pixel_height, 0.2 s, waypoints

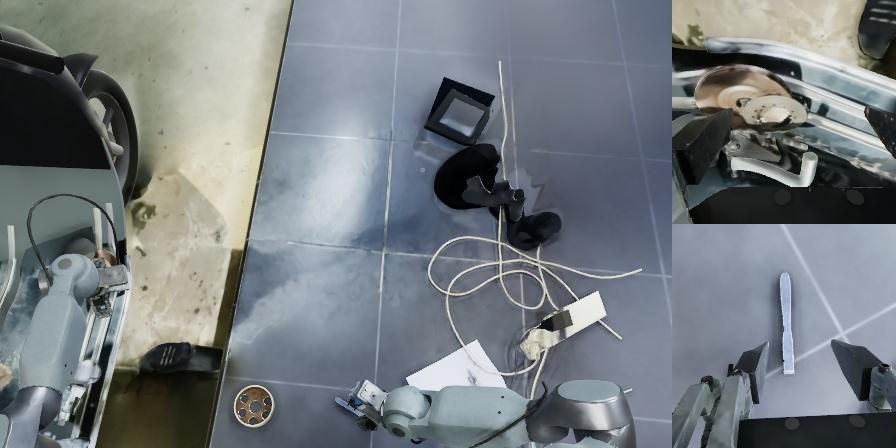R 49 1419 189, -24 96 15, 54 0 84, 56. L -610 1301 467, -18 95 25, 19 29 -94, 101. Camera 1670, -2 89 45, 100 2 0

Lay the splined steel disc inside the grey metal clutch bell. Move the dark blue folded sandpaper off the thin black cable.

R366409252500500500501 L101286369501493500499
